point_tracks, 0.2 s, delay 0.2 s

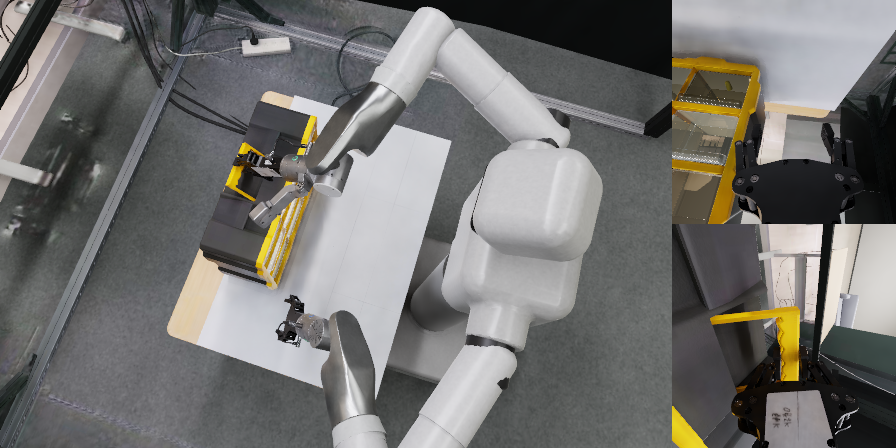R -207 -130 1155, -80 -11 59, -50 -41 -76, 21. L -122 225 1254, -44 1 90, -26 96 -14, 69. Camera 1438, 0 -28 -96
0: (283.3, 168.0, 1.085)
1: (249.0, 170.0, 1.171)
2: (237.3, 161.0, 1.140)
10: (304.7, 325.3, 1.146)
11: (280.5, 335.0, 1.248)
12: (290.6, 299.1, 1.260)

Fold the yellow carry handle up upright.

0: (309.4, 181.5, 1.110)
1: (261.5, 171.8, 1.156)
2: (257.2, 165.9, 1.128)
10: (304.8, 325.3, 1.146)
11: (280.4, 335.2, 1.248)
12: (290.6, 298.9, 1.260)
